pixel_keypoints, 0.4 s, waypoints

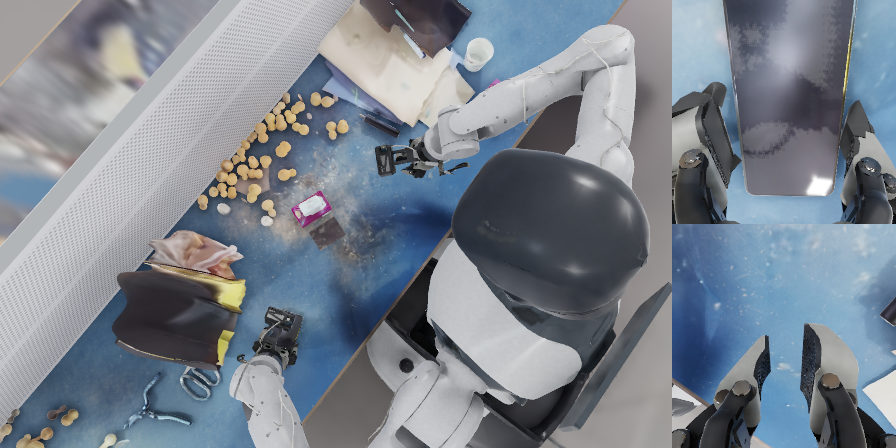R 173 -147 1329, -34 19 92, -13 -98 16, 21. L -141 305 1368, 10 -18 98, 94 33 -4, 70. Camera 1411, 0 -15 -99

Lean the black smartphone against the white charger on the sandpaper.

R592390500570427500567399500 L433706483453680485436671484
